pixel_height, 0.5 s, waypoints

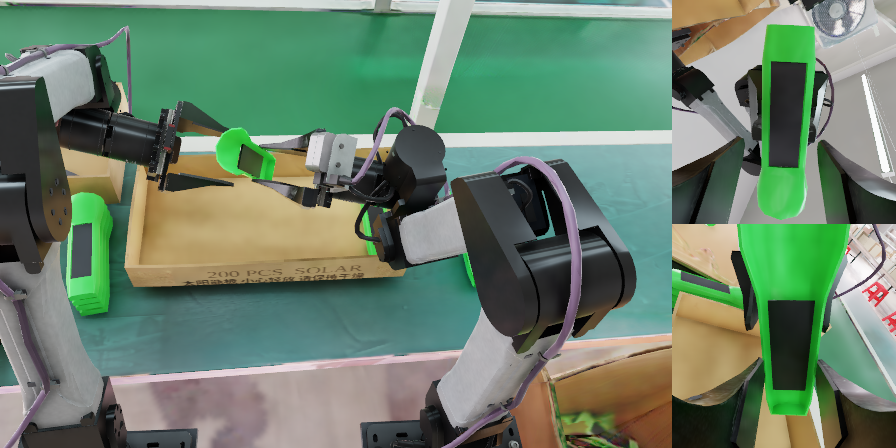R -44 519 444, -99 -8 11, 13 -55 82, 41. L -93 513 444, 95 32 4, 14 -54 83, 58. Camera 718, 8 82 57, 100 -9 0

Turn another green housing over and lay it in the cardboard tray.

R265165199500500500488 L240158218502500499501
